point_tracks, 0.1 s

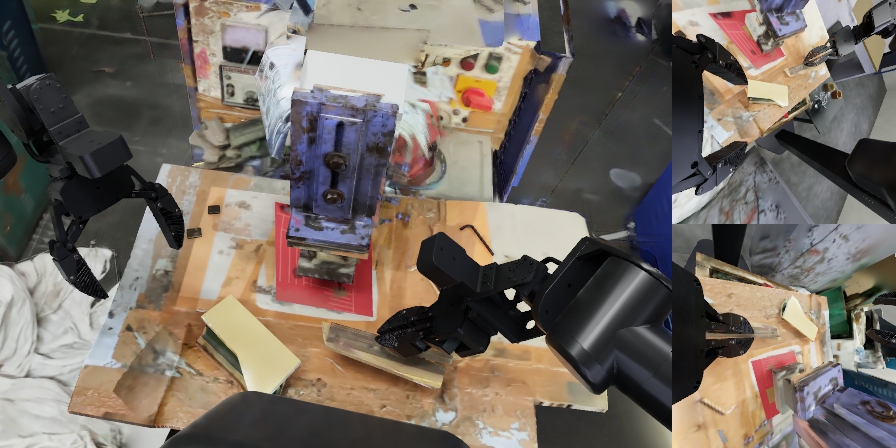R 72 158 866, -66 32 68, 26 -75 61, 6. L -242 66 786, 35 84 42, -69 53 -49, 101. Camera 855, 6 -61 -79
0: (456.2, 319.0, 0.785)
1: (385.6, 346.1, 0.858)
2: (389.6, 329.9, 0.874)
10: (95.6, 194.6, 0.735)
11: (102.4, 304.9, 0.756)
12: (183.0, 249.8, 0.815)

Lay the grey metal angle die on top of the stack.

0: (431.7, 317.8, 0.750)
1: (361.8, 335.5, 0.832)
2: (367.2, 323.4, 0.844)
10: (95.6, 194.7, 0.735)
11: (102.5, 304.9, 0.756)
12: (182.9, 250.0, 0.815)
